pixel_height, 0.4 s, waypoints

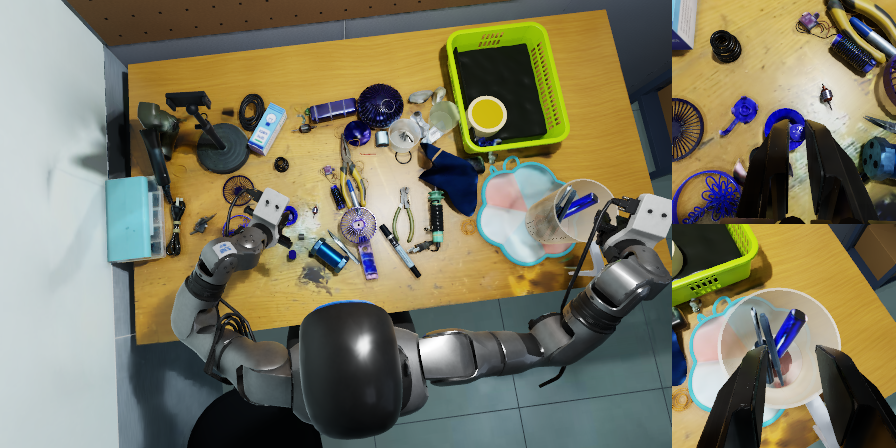R 490 703 128, 27 70 67, 95 -5 -32, 29. L -110 835 161, 31 77 55, 88 -2 -47, 9. Camera 941, 0 99 16, 100 0 0

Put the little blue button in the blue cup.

R610217238500500500501 L281209111502498499491
